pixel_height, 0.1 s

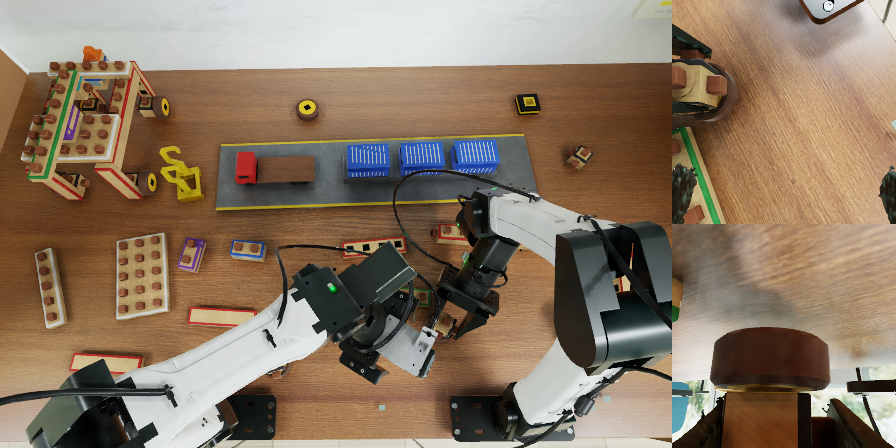R 186 733 90, -35 69 -63, 86 -2 -50, 43. L 86 667 53, 49 84 -22, -50 7 -86, 88. Camera 785, -1 93 36, 100 1 0

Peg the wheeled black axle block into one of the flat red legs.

R440309086512486498457 L392367121496507490501
